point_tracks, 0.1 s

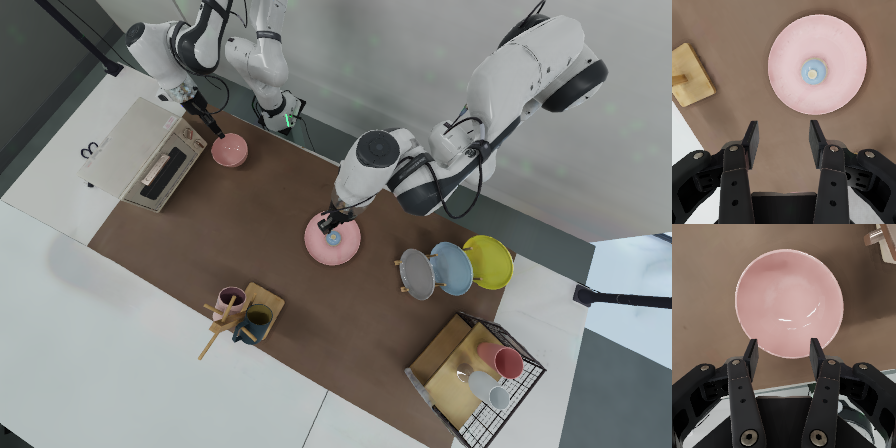R -453 -355 910, 17 40 90, -61 -68 41, 52. L -5 4 688, -21 36 91, 76 -53 38, 48. Camera 967, 0 -22 -98
0: (197.0, 106.0, 0.802)
1: (222.7, 137.1, 0.896)
2: (215.2, 127.5, 0.925)
10: (344.2, 207.8, 0.579)
11: (343.1, 219.2, 0.701)
12: (325.4, 231.7, 0.675)

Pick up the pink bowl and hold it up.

0: (193.1, 101.2, 0.823)
1: (218.2, 132.5, 0.916)
2: (211.2, 123.1, 0.945)
10: (342.7, 209.1, 0.584)
11: (341.9, 220.4, 0.706)
12: (323.8, 232.5, 0.679)
